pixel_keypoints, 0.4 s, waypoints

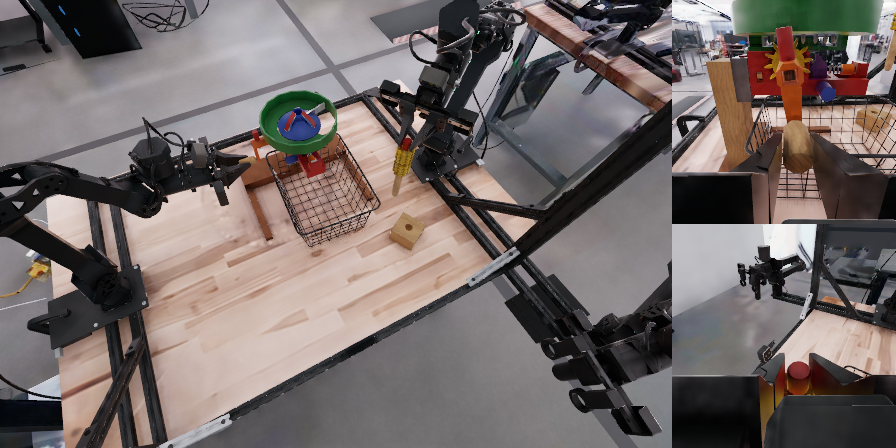R 128 -146 574, -48 87 -5, -85 -45 27, 15. L -221 -148 768, 90 -31 29, 42 80 -44, 19. Camera 774, 1 -50 -87

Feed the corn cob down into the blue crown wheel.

R578233393531316412523307410 L358429500411413505408404495
